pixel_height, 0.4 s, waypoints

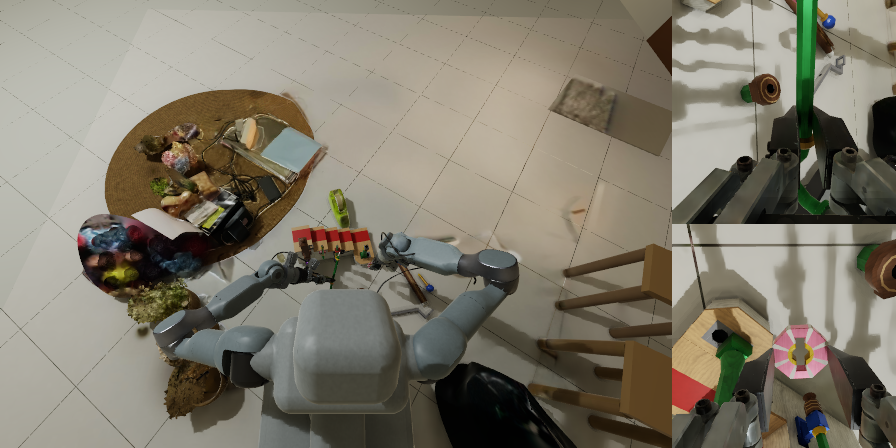R 198 1284 351, -22 98 -1, -49 -12 -86, 36. L 7 1203 262, 81 59 3, 55 -72 -42, 10. Camera 1453, 2 91 41, 100 -2 0

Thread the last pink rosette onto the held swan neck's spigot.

R364262285497521518464 L332268368499480531490
